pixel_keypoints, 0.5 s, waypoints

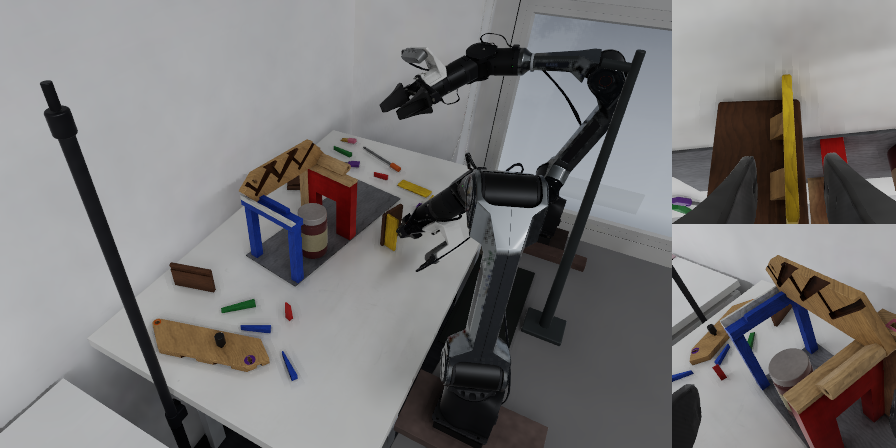R 128 -250 1038, -87 49 -6, -27 -36 89, 88. L 162 11 1081, -41 33 85, -74 42 -52, 30. Camera 775, 0 -78 -63

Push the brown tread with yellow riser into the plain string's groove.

R605290500569335497548324503 L586494551551525548563513544
